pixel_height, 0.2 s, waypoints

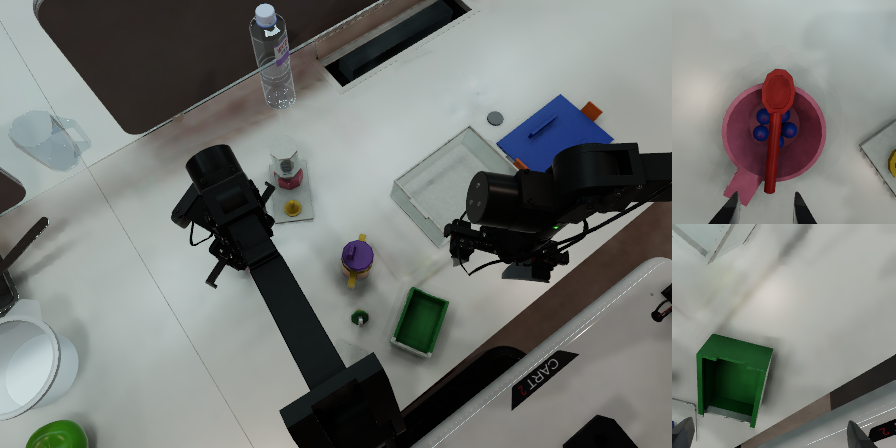R 219 644 186, -15 98 -11, 97 12 -22, 76. L -147 682 237, -18 97 15, 49 -4 87, 26. Camera 772, 0 93 37, 100 0 0

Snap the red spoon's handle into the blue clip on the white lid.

R482267128500500500499 L241238092497510505499
